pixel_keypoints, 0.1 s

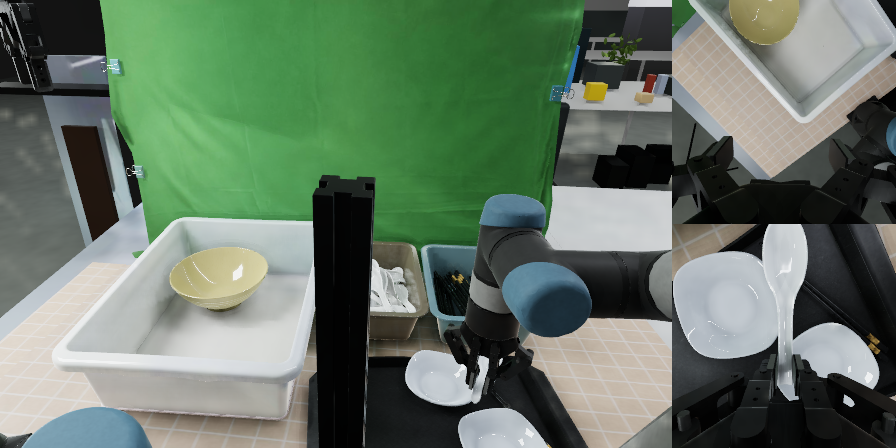R 227 244 697, 0 90 44, 87 22 -44, 14. L -418 -197 617, 2 90 44, 67 32 -67, 85. Camera 630, 0 -90 -44

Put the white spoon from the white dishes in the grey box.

R637558536621648530633653543 L172147500
